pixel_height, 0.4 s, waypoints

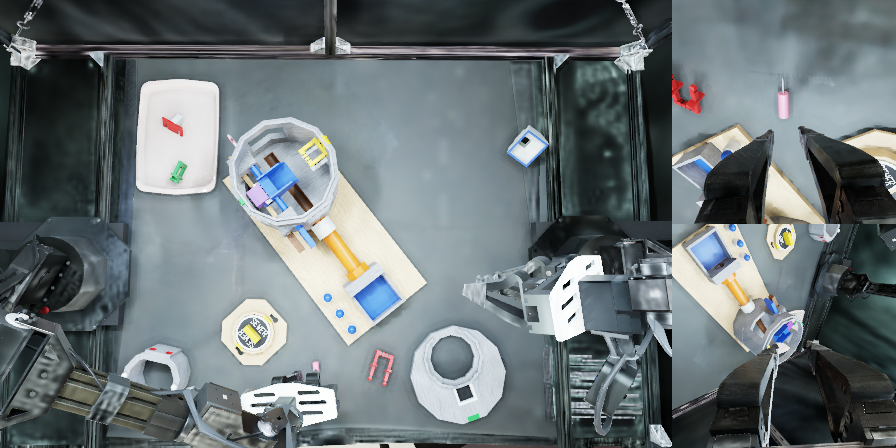R 170 495 -21, -68 73 -4, -70 -67 -23, 24. L -34 790 -186, 24 97 10, -96 25 -11, 21. Camera 846, 2 99 10, 100 -2 0

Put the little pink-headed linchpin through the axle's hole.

R480288351500500500502 L315367016494502508499
